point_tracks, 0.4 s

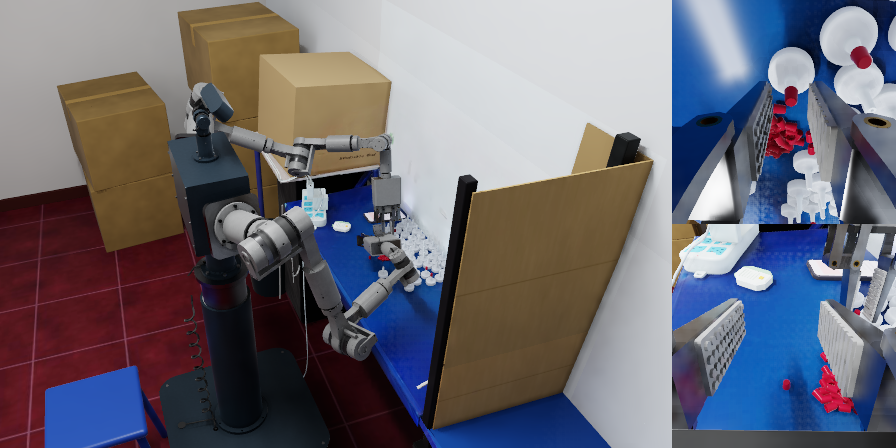R 115 40 2010, -18 -16 97, 98 -11 16, 44. L 182 29 2131, 5 96 29, 98 -10 17, 21. Camera 1275, 0 -83 -56
0: (379.7, 242.8, 1.893)
1: (361.3, 237.2, 2.005)
2: (380.0, 234.9, 2.015)
10: (386.8, 199.2, 2.096)
11: (393.3, 231.6, 2.134)
12: (382.1, 232.9, 2.127)

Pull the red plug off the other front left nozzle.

0: (379.7, 242.8, 1.893)
1: (361.1, 237.2, 2.005)
2: (380.2, 234.9, 2.015)
10: (387.0, 199.2, 2.096)
11: (390.7, 231.9, 2.133)
12: (385.2, 232.5, 2.129)
